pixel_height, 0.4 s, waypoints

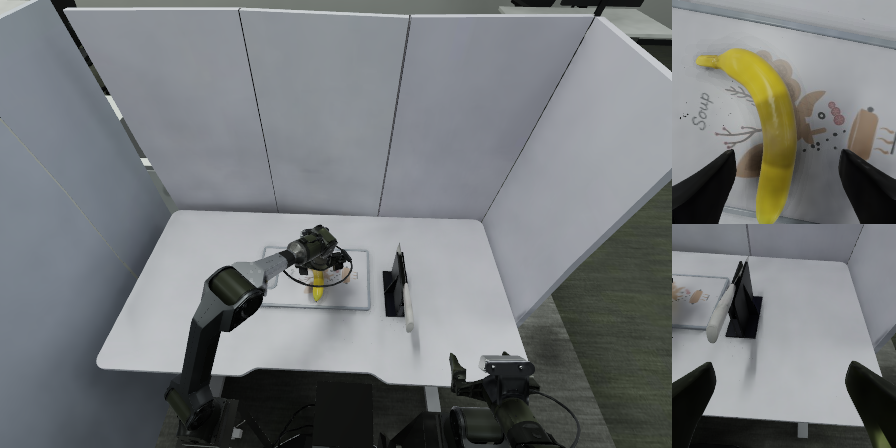R 297 679 211, 1 53 85, 100 -4 1, 100. L -45 834 526, -5 97 24, 99 1 15, 78. Camera 912, 0 76 65, 100 0 0

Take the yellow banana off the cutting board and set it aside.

L319271044500495500489
